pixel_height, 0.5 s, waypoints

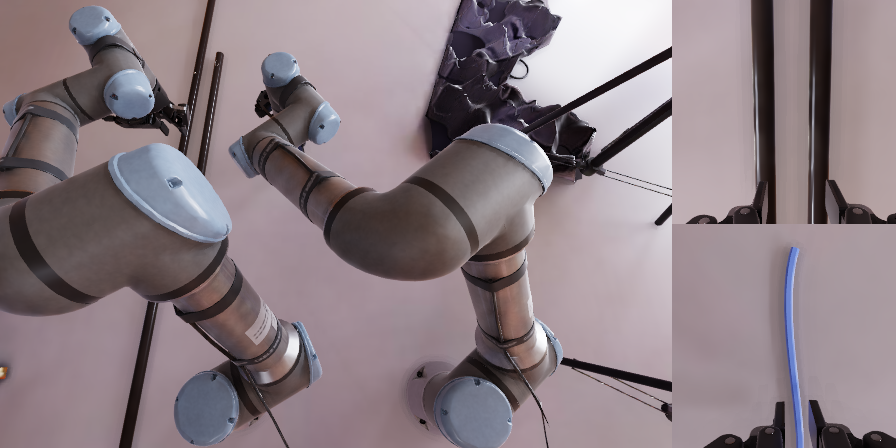R -115 838 514, 1 100 0, 68 -1 73, 19. L -427 743 521, 0 100 0, -100 0 1, 44. Camera 871, -1 94 33, 100 1 0

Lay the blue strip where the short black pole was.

R295138102500500501501 L174131129500500499501
